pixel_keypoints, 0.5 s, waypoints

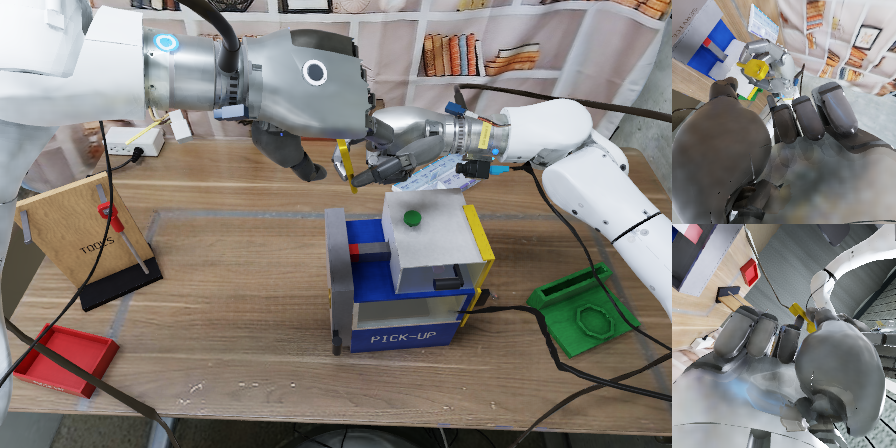R 17 -58 534, -64 72 -27, 70 41 -58, 6, tips -47 -149 233, -47 -162 232, -21 -135 138, -1 -137 134, 13 -143 127. L 7 -77 465, 16 12 98, 88 -47 -8, 50, tips -68 136 220, -69 197 220, -33 154 123, -15 157 118, 1 164 112. Camera 789, 0 -63 -78

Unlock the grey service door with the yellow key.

R571337499508426496519434503t500500500i500500500 L513380516543387520480417513t500500500i500500500
